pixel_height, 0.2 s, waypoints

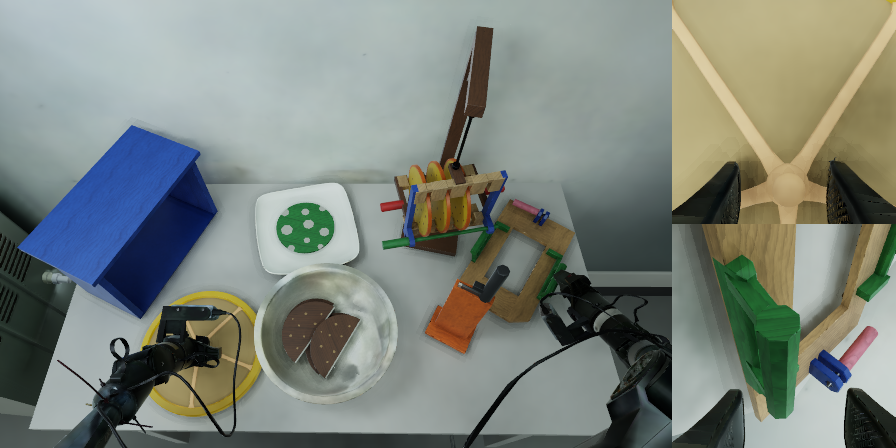R 456 874 372, -13 56 82, -56 -72 40, 41. L -299 890 253, 2 91 42, 100 0 -5, 35. Camera 944, -2 86 51, 100 2 0

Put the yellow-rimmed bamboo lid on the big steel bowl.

R567286071498500499501 L196346052499500501501
